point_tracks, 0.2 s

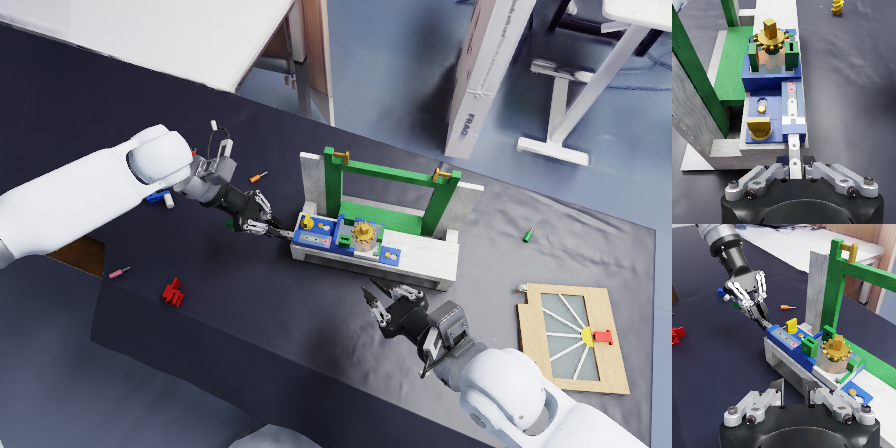R 59 111 751, -49 -34 81, 80 -54 26, 22. L -111 22 887, 62 47 63, -22 88 -43, 12. Camera 898, 0 -44 -90
0: (410.9, 320.7, 0.654)
1: (359.5, 292.6, 0.745)
2: (377.8, 279.0, 0.756)
10: (240.5, 206.6, 0.811)
11: (281.6, 241.2, 0.880)
12: (285.7, 227.9, 0.893)

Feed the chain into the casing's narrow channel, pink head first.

0: (410.9, 320.8, 0.654)
1: (359.3, 292.8, 0.745)
2: (377.9, 279.0, 0.756)
10: (243.0, 207.1, 0.810)
11: (284.8, 239.3, 0.881)
12: (287.4, 230.9, 0.889)
